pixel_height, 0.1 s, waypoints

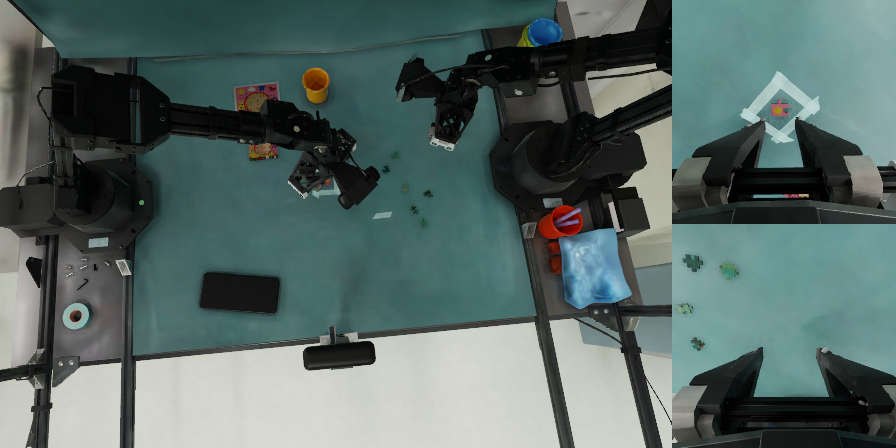R 222 800 383, 0 100 0, 33 0 94, 54. L -35 838 292, -1 100 0, -70 -1 -72, 30. Camera 861, -1 98 21, 100 1 0

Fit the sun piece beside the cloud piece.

R444128062500499500501 L326177028500502499502
